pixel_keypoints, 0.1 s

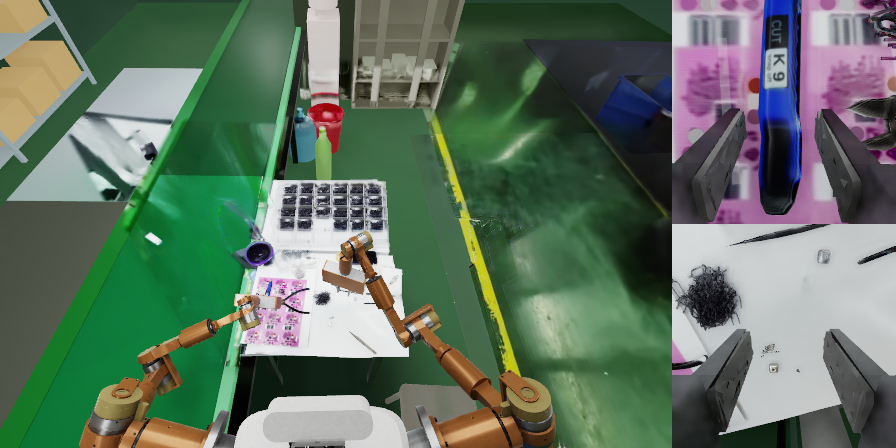R 30 256 1219, -1 62 78, 93 29 -22, 33. L -287 316 1308, 3 24 97, 100 6 -4, 31. Camera 1234, 1 -63 -78

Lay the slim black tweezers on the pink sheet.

R509577501503598500513604502 L422615500435616500425615500
